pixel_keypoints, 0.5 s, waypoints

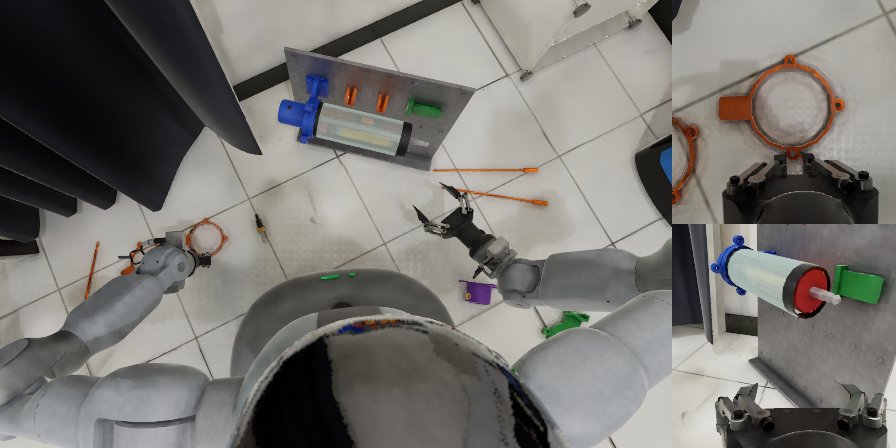R 223 -70 1059, -57 -66 49, 78 -63 4, 85. L -376 99 1251, 0 1 100, 100 -6 0, 14. Camera 1268, 0 -18 -98

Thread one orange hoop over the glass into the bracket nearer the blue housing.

R623491456572472464579447450 L364554427391539429384536432
